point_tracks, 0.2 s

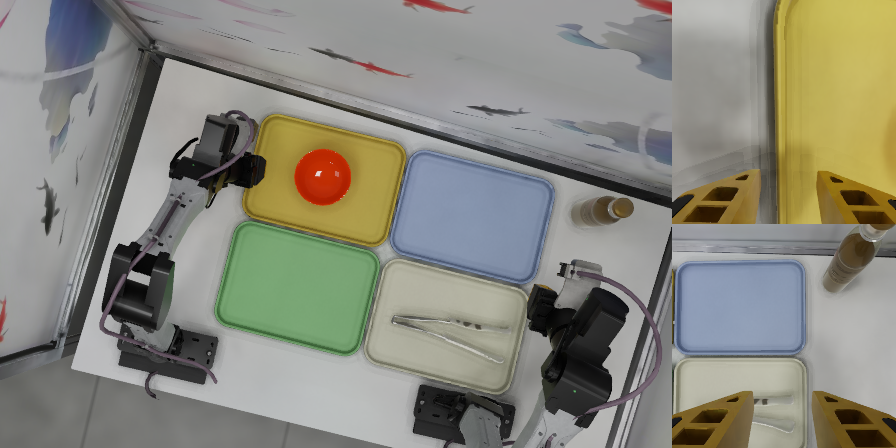R 360 115 1217, 10 -42 90, 97 24 0, 31. L -176 -123 1518, 35 -14 92, 92 22 -32, 30. Camera 1543, -1 -4 -100
0: (568.2, 335.0, 1.109)
1: (539.8, 290.5, 1.217)
2: (570.2, 297.9, 1.217)
10: (221.0, 168.5, 1.407)
11: (261.1, 166.7, 1.510)
12: (239.4, 161.8, 1.526)

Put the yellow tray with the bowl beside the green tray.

0: (568.2, 334.9, 1.109)
1: (539.8, 290.4, 1.217)
2: (570.2, 297.8, 1.217)
10: (207.4, 171.8, 1.339)
11: (250.2, 163.5, 1.440)
12: (227.3, 157.9, 1.455)
